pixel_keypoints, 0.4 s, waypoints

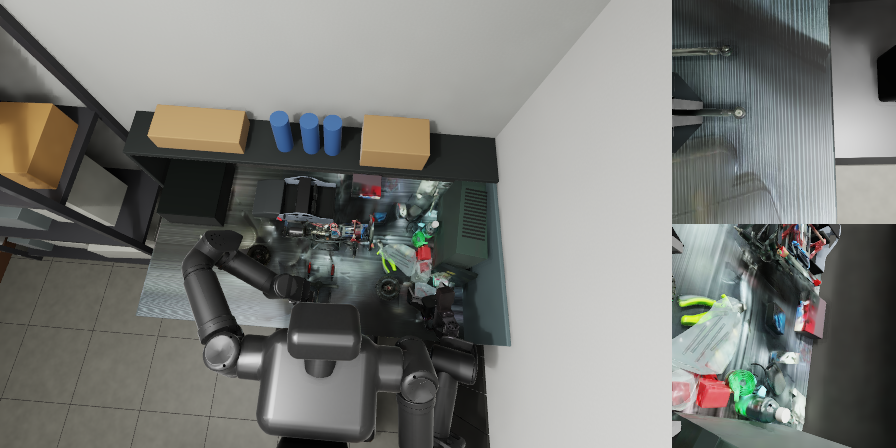R 304 210 1132, -17 -57 80, 98 -15 10, 107. L -126 307 1304, -2 32 95, -99 -12 2, 5. Camera 1357, 2 -32 -95

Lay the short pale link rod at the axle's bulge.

L467608506464612506474614506
